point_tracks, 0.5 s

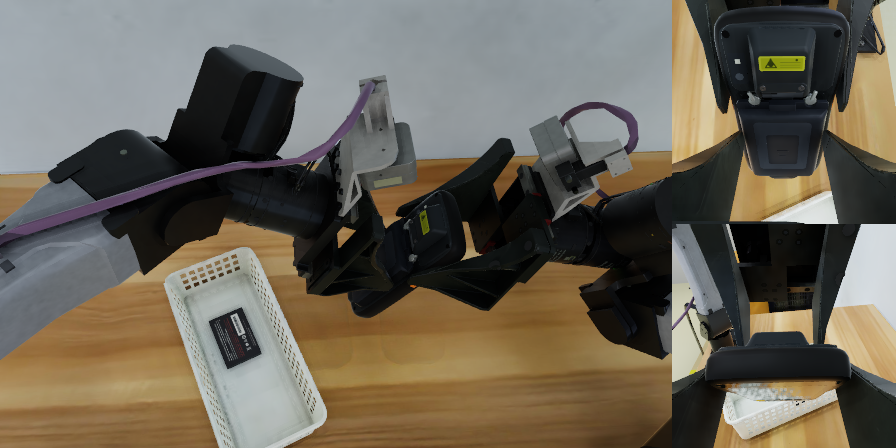R 77 15 509, -97 -11 -23, -6 -79 61, 75. L 42 27 522, 88 25 41, 6 80 -60, 59. Camera 723, 3 -54 -84
0: (531.7, 253.0, 0.537)
1: (426.2, 284.1, 0.480)
2: (411.0, 201.4, 0.538)
10: (263.1, 220.8, 0.472)
11: (384.9, 288.1, 0.498)
12: (376.2, 218.9, 0.545)

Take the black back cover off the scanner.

0: (531.9, 255.1, 0.536)
1: (422.4, 267.0, 0.491)
2: (413.8, 219.9, 0.524)
10: (232.5, 215.2, 0.458)
11: (360.4, 261.6, 0.493)
12: (356.7, 227.4, 0.516)
